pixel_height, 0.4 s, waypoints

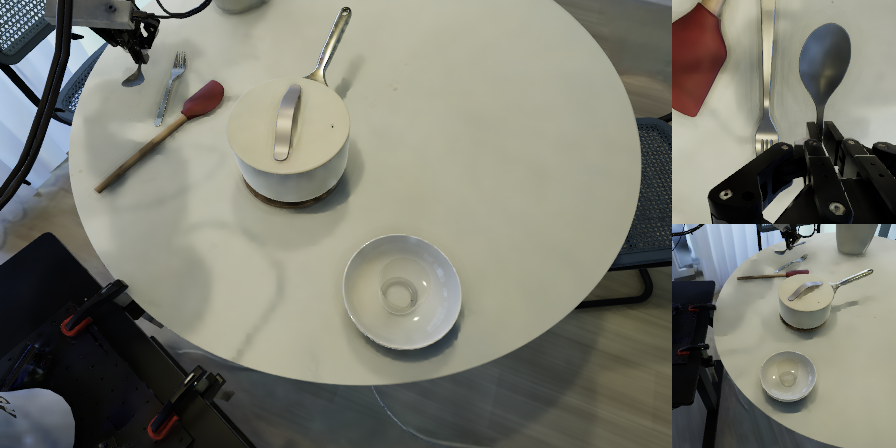R -390 610 688, -1 100 1, -100 -1 9, 7. Camera 671, 0 89 46, 100 0 0

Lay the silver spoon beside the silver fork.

R146058035498502499493
